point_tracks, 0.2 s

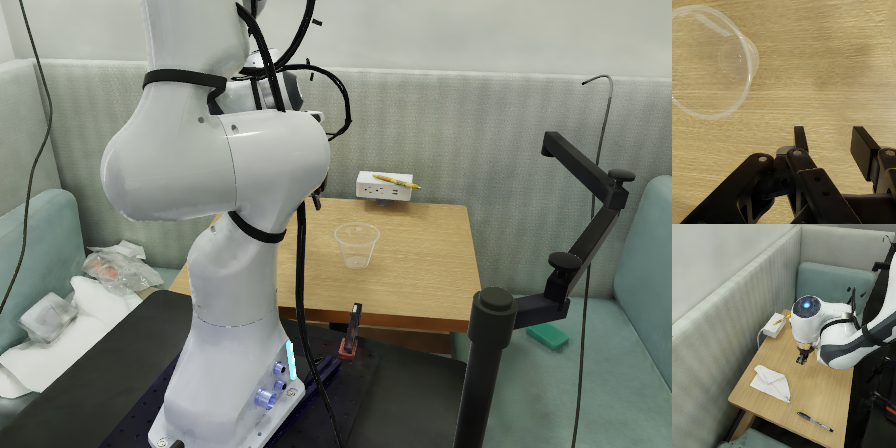R -61 -41 1215, 27 88 40, -94 14 32, 38. Camera 679, 0 -87 -50
0: (292.8, 156.7, 1.167)
1: (320.8, 204.0, 1.206)
2: (297.1, 207.9, 1.225)

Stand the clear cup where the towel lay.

0: (300.4, 158.0, 1.137)
1: (332.2, 205.0, 1.172)
2: (308.8, 210.1, 1.195)
